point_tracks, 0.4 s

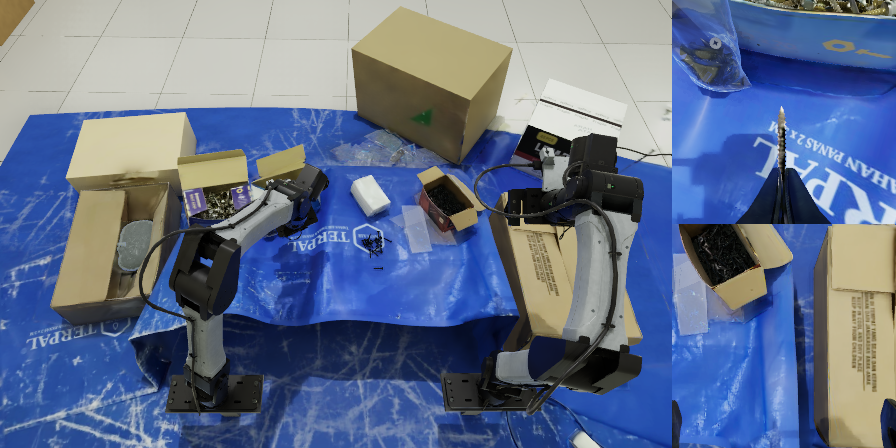R 394 -25 827, 1 7 100, 100 2 -1, 98. L -114 -1 1073, -15 17 97, 89 -39 21, 3. Camera 988, -1 -54 -84
0: (565.5, 204.5, 0.707)
1: (503.2, 211.0, 0.827)
2: (562.5, 212.0, 0.826)
10: (294.8, 214.7, 0.957)
11: (296.3, 221.9, 1.076)
12: (288.1, 225.5, 1.071)

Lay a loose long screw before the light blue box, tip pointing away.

0: (565.6, 204.5, 0.707)
1: (503.2, 210.9, 0.827)
2: (562.5, 211.9, 0.826)
10: (288.7, 217.2, 0.992)
11: (295.9, 223.9, 1.111)
12: (288.5, 224.4, 1.110)
